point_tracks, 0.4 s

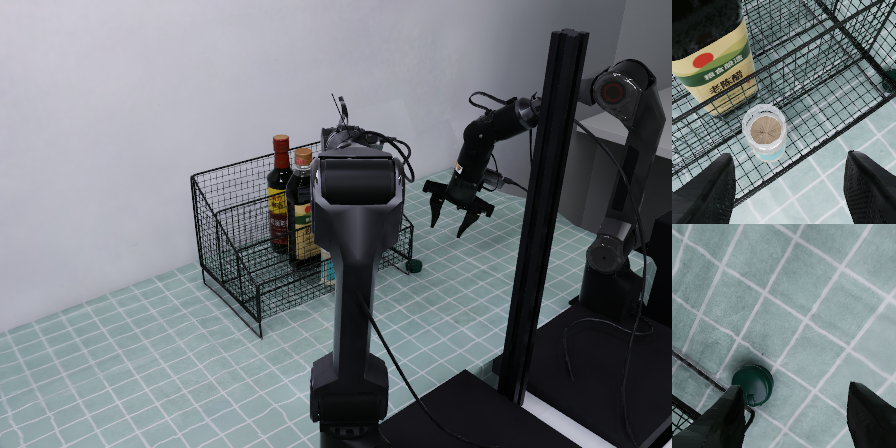R 228 3 1340, -20 78 59, 91 37 -17, 49. L 8 -24 1135, -2 40 92, 100 -4 4, 50. Camera 735, 0 -88 -48
0: (466.7, 176.9, 1.269)
1: (431.8, 219.3, 1.345)
2: (463.9, 231.8, 1.334)
10: (342.7, 178.1, 1.025)
11: (361.0, 209.3, 1.137)
12: (320.3, 211.0, 1.134)

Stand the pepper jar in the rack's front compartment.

done
